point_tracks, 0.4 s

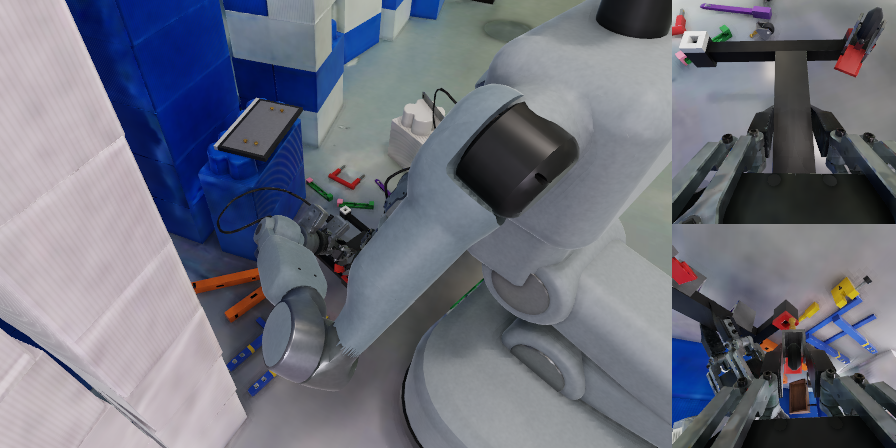R 41 108 1021, -47 55 69, -2 77 -64, 22. L 37 65 1142, 53 12 84, 66 56 -50, 34. Camera 1000, 0 -67 -75
0: (380.2, 242.7, 0.939)
1: (353.0, 261.6, 1.034)
2: (353.1, 276.2, 1.008)
10: (325.1, 244.5, 1.041)
11: (356.6, 254.1, 1.128)
12: (343.0, 242.2, 1.155)

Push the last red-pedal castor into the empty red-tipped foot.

0: (377.3, 239.2, 0.941)
1: (348.1, 265.0, 1.021)
2: (350.2, 272.1, 1.010)
10: (324.1, 244.5, 1.041)
11: (351.2, 250.3, 1.137)
12: (346.1, 245.9, 1.147)
